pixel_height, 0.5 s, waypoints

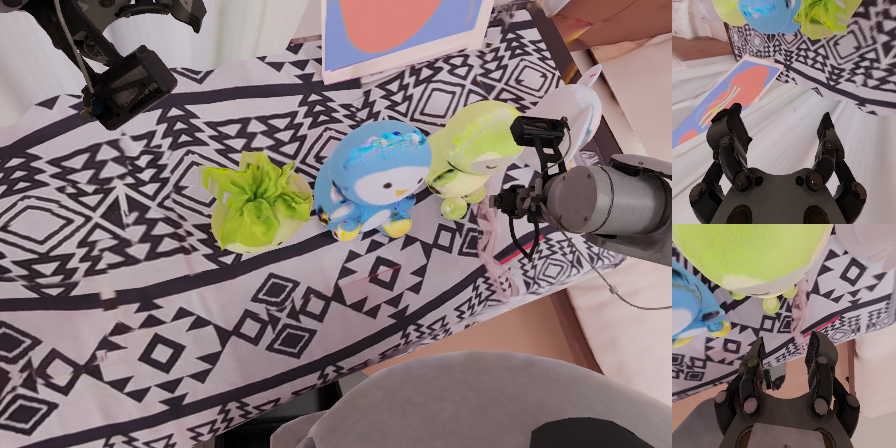R 478 698 230, 10 96 27, 99 -10 -1, 59. L -55 482 304, 60 77 21, -70 64 -33, 95. Camera 856, 25 94 24, 97 -26 0

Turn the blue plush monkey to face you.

R580151192526543494501 L157035374500500500502
